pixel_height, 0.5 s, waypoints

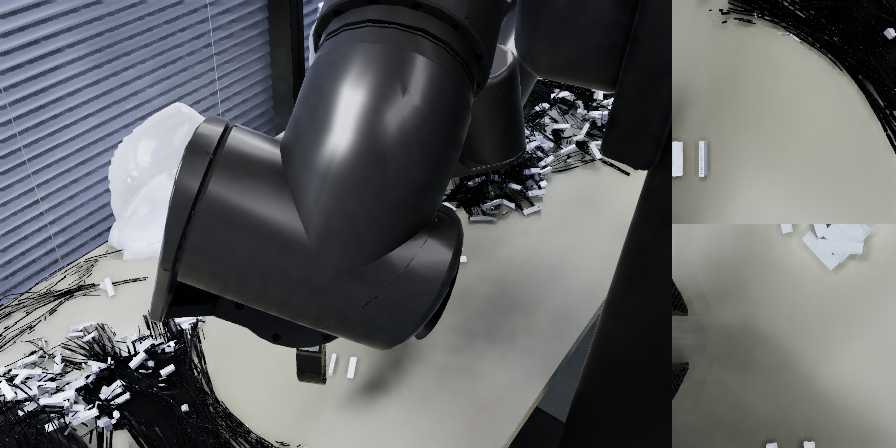R 88 670 728, 0 100 -1, 100 0 1, 30. L -15 627 549, 0 100 -1, 16 1 99, 105. Camera 707, 0 63 78, 100 0 0

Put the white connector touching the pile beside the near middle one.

R401288014501489500513 L324350081500501501500
